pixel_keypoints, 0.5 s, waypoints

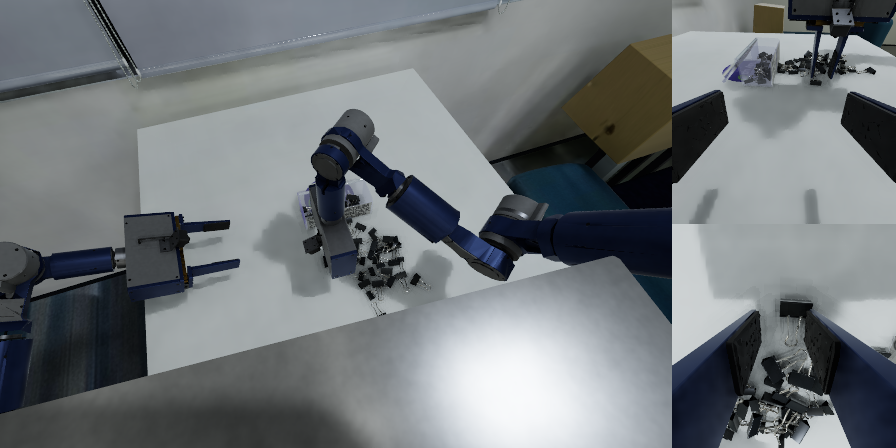R -7 77 689, 0 52 85, -28 -82 50, 32. L -218 40 644, 87 -11 48, 36 80 -49, 86. Base. Head -14 58. Camera 655, 0 -52 -85

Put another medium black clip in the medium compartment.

R490510517495568513489534517 L325543500398563500388499500 B500500500 E500499
